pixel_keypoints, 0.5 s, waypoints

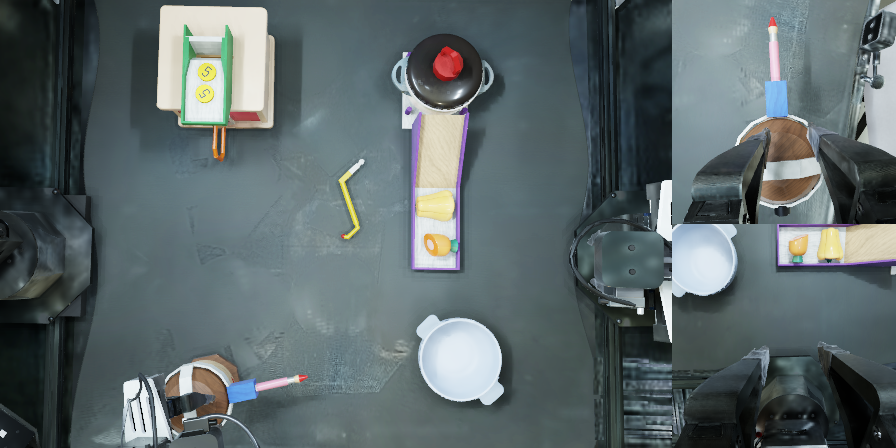R 293 42 601, -35 6 94, 0 -100 7, 36. L -159 241 683, 48 -3 88, 20 98 -7, 29. Camera 854, 1 -6 -100

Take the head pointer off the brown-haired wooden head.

R862558499763591500762522499 L309825521386794519379744517
